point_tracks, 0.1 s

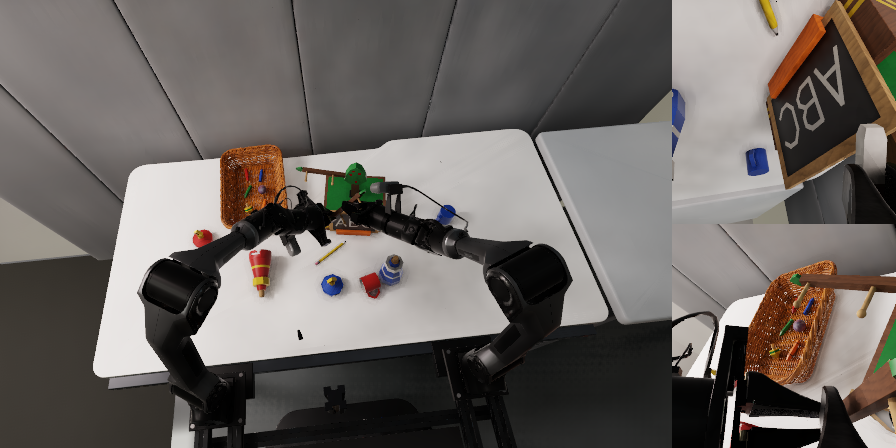R 37 -46 909, -72 -35 60, 66 -10 74, 31. L -15 -16 945, 55 -3 84, -43 -87 25, 9. Camera 982, -1 -47 -88
0: (390.8, 222.1, 0.837)
1: (344.4, 205.9, 0.890)
2: (357.6, 204.6, 0.928)
10: (300.3, 218.6, 0.845)
11: (327.5, 212.7, 0.949)
12: (332.4, 222.7, 0.942)

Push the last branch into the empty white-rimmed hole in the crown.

0: (388.3, 221.6, 0.839)
1: (341.8, 205.4, 0.890)
2: (355.2, 204.0, 0.929)
10: (300.3, 218.6, 0.845)
11: (328.3, 214.3, 0.948)
12: (331.6, 221.1, 0.943)
